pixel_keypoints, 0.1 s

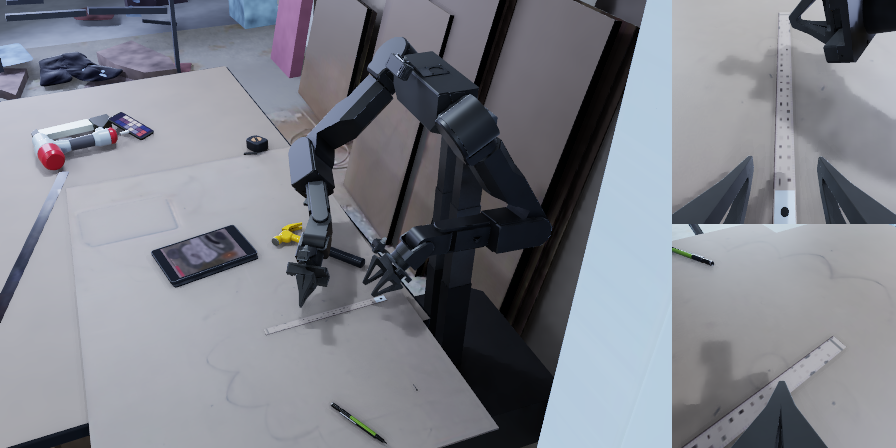R -86 195 1780, -20 89 -41, -97 -13 19, 0. L 90 160 1826, -73 68 9, -38 -52 76, 49. Camera 1220, 0 -83 -56

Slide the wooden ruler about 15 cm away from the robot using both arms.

R479554499473620498466618498 L570546500529581502542606498
